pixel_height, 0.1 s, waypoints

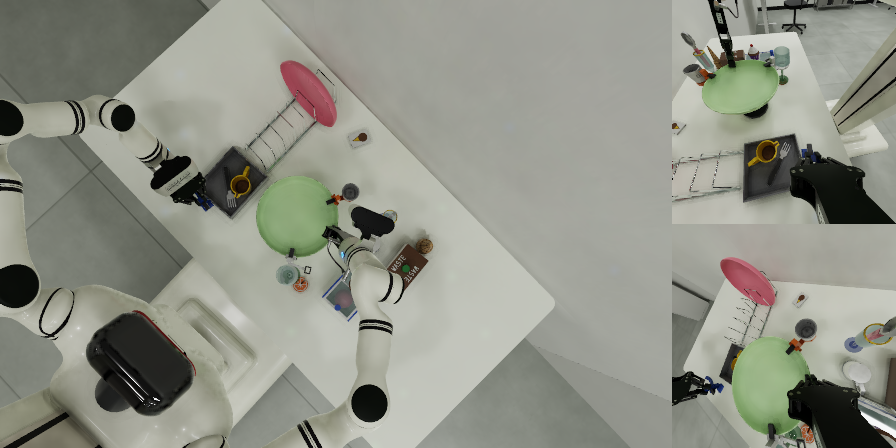R 15 1232 74, -24 90 36, 88 36 -32, 4. L -314 1254 152, 30 87 -39, -79 0 -62, 11. Camera 1354, 1 100 7, 100 -1 0

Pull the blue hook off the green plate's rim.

R335231122500500499496 L188204085500506499489
